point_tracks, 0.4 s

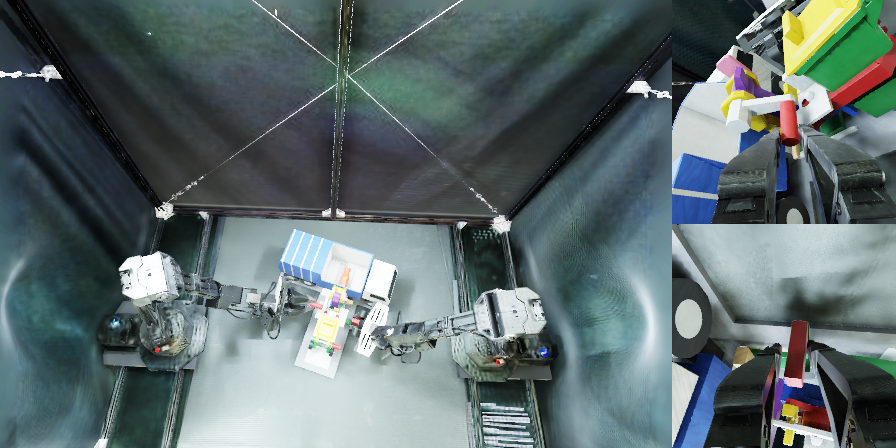R 58 299 1218, -41 5 91, -42 88 -24, 18. L -71 233 1165, 96 18 22, -25 90 35, 13. Camera 1257, 3 -44 -90
0: (374.4, 329.2, 1.109)
1: (357.4, 315.9, 1.223)
2: (352.3, 327.6, 1.214)
10: (271.0, 297.9, 1.139)
11: (310.4, 308.3, 1.171)
12: (313.0, 298.8, 1.160)

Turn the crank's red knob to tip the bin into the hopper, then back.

0: (374.5, 329.2, 1.109)
1: (357.3, 316.2, 1.223)
2: (352.5, 327.4, 1.214)
10: (271.8, 296.4, 1.149)
11: (311.4, 305.2, 1.178)
12: (312.9, 299.5, 1.172)
